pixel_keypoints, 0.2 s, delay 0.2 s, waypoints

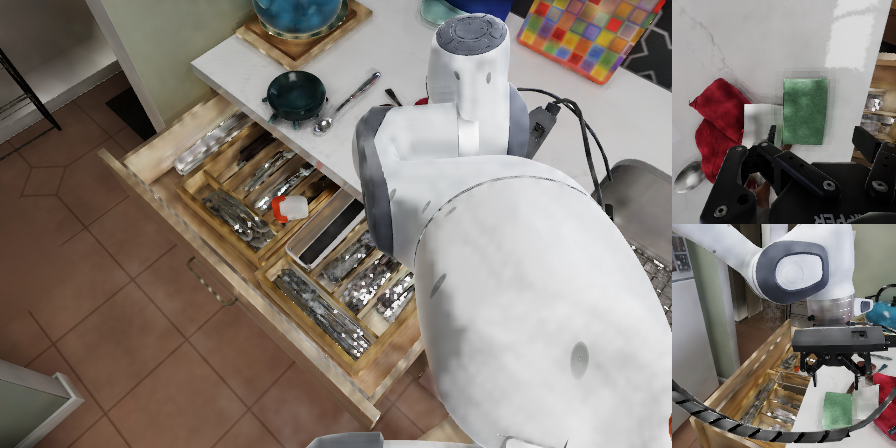R 204 -68 765, 20 36 91, -60 78 -18, 88. Camera 952, -2 -49 -87

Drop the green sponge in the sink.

R616418586633429570599497578
